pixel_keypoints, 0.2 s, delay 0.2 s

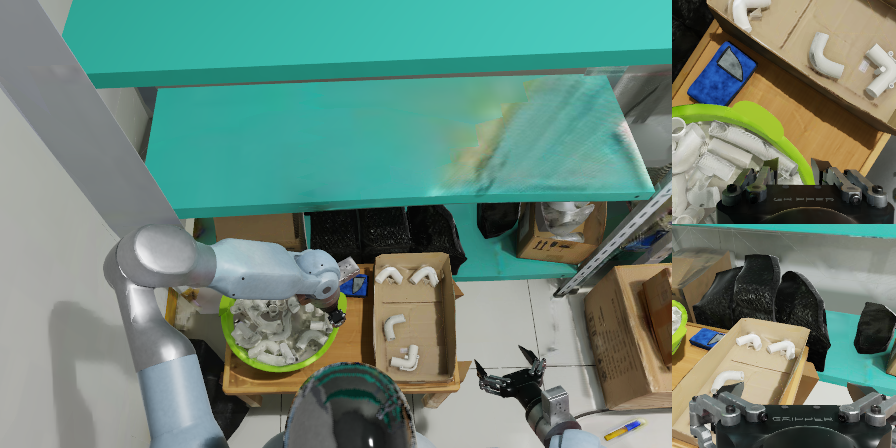R 353 283 1180, -22 -41 89, 96 -26 12, 104. L -3 236 1332, 13 46 88, 52 72 -46, 34. Camera 1428, -2 -50 -87

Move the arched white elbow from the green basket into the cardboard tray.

L467634515476669515465648510
